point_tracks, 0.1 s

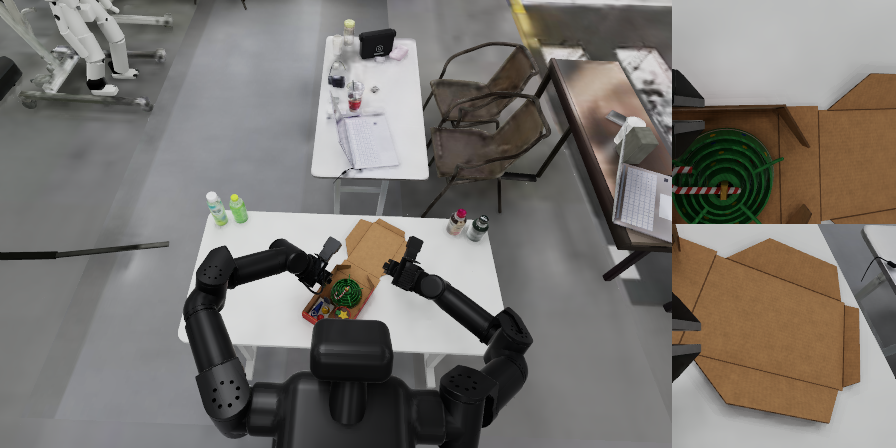R 195 162 1422, -19 0 98, 89 41 17, 11. L -41 198 1392, 18 27 94, 82 49 -30, 11. Camera 1376, 1 -55 -84
0: (399.7, 271.4, 1.304)
1: (384.8, 265.9, 1.420)
2: (391.9, 269.1, 1.425)
10: (317.2, 273.4, 1.279)
11: (328.3, 280.6, 1.387)
12: (321.3, 276.1, 1.397)

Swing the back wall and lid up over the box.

0: (406.3, 271.2, 1.309)
1: (389.8, 264.4, 1.423)
2: (397.0, 268.7, 1.430)
10: (312.9, 279.1, 1.263)
11: (323.5, 287.9, 1.370)
12: (315.6, 282.8, 1.380)
